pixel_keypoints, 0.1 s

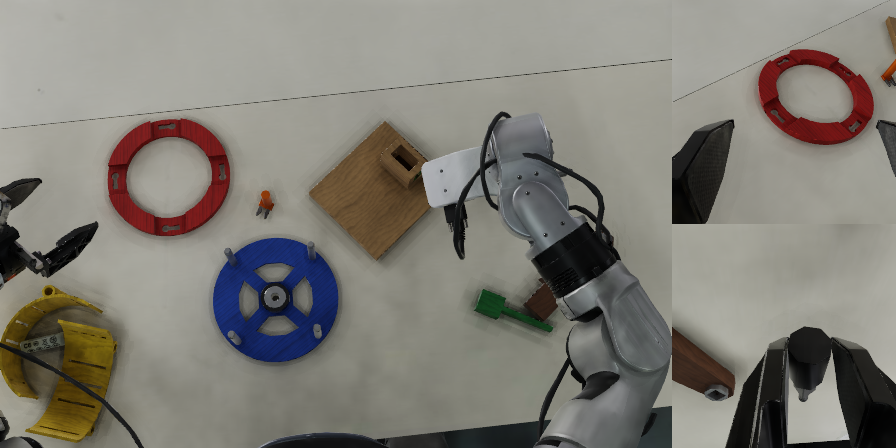R 190 -46 899, 16 10 98, -20 -97 14, 21. L -288 -19 865, 60 -54 59, 79 53 -31, 82. Camera 919, 0 -26 -97

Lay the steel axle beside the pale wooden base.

R658393525664456517665430516 L135571500
